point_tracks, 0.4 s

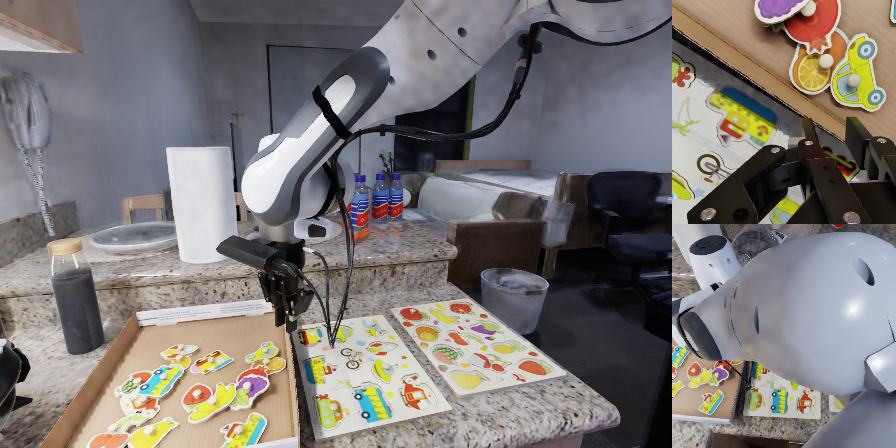R -96 187 625, -2 97 23, -76 -17 63, 27. Camera 413, 0 -97 -25
0: (285.0, 262.6, 0.597)
1: (294.1, 326.3, 0.610)
2: (277.9, 317.5, 0.639)

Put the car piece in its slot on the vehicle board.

0: (266.2, 261.4, 0.614)
1: (277.0, 323.4, 0.626)
2: (260.7, 316.1, 0.653)
